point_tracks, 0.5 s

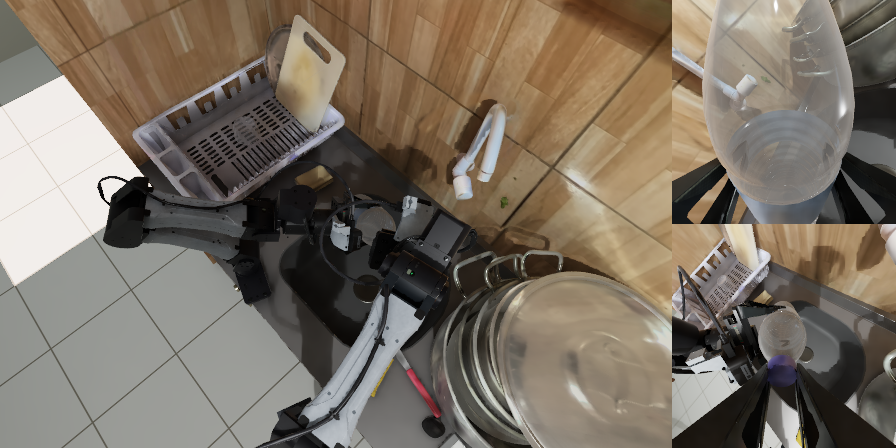R 98 32 730, -16 -26 95, 96 21 21, 29. L 79 -2 849, 97 2 24, -9 95 29, 78. Camera 1110, 0 -45 -89
0: (408.7, 263.0, 0.615)
1: (375.6, 238.3, 0.725)
2: (399.3, 243.3, 0.735)
10: (318.3, 221.9, 0.820)
11: (368.9, 243.7, 0.863)
12: (374.0, 201.7, 0.834)

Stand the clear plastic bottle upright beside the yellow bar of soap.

0: (407.3, 263.4, 0.617)
1: (378.4, 236.8, 0.726)
2: (393.8, 247.2, 0.736)
10: (318.2, 221.5, 0.821)
11: (369.1, 240.8, 0.862)
12: (373.5, 203.5, 0.837)
